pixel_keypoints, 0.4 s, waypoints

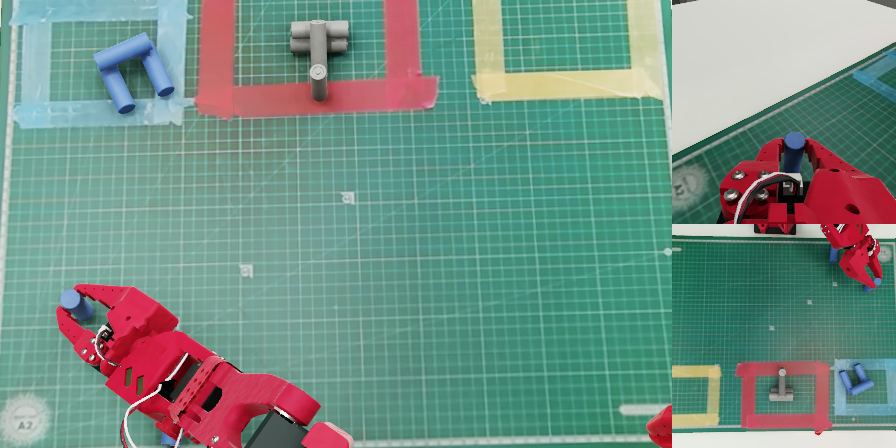R -211 69 834, -71 -35 61, 57 -79 21, 15. Camera 871, -1 -26 -96

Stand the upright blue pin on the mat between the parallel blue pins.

R323686482229603491245573487
